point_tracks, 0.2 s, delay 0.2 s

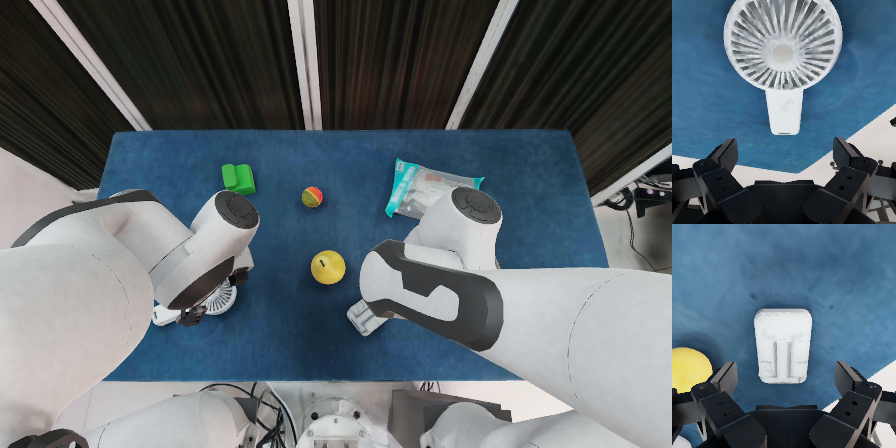R 106 143 774, -23 52 83, 62 73 -28, 85. L -316 146 770, -54 51 67, 40 86 -33, 85. Camera 857, -1 -36 -93
0: (413.1, 270.8, 0.675)
1: (372.1, 275.7, 0.789)
2: (407.0, 317.0, 0.760)
10: (193.9, 271.8, 0.690)
11: (182.8, 322.7, 0.753)
12: (169.0, 273.9, 0.788)

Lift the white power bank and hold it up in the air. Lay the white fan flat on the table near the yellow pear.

0: (412.6, 270.6, 0.677)
1: (371.7, 275.6, 0.791)
2: (406.6, 316.9, 0.761)
10: (194.4, 271.6, 0.692)
11: (183.4, 322.5, 0.755)
12: (169.5, 273.7, 0.789)
